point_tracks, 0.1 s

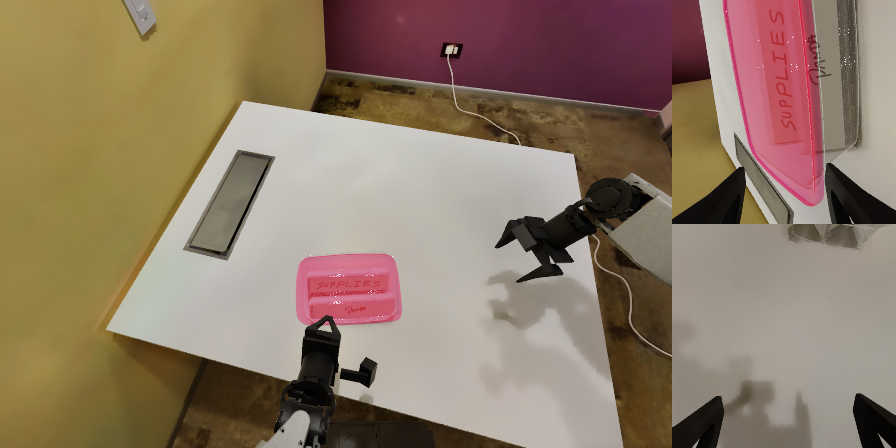R 368 79 696, -47 58 67, -28 -82 51, 79. L -17 218 684, 16 -39 91, -9 91 41, 49. Base. Head 0 58. Camera 838, -1 -53 -85
0: (564.7, 229.3, 0.615)
1: (524.9, 283.1, 0.670)
2: (498.9, 241.8, 0.721)
10: (315.0, 377.0, 0.575)
11: (326.3, 342.6, 0.698)
12: (329.1, 316.5, 0.669)
base: (0.000, 0.000, 0.000)
head: (0.000, 1.015)

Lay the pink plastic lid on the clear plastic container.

0: (564.7, 229.3, 0.615)
1: (525.0, 283.2, 0.670)
2: (498.9, 241.7, 0.721)
10: (314.7, 378.9, 0.573)
11: (326.1, 344.4, 0.696)
12: (329.0, 317.9, 0.668)
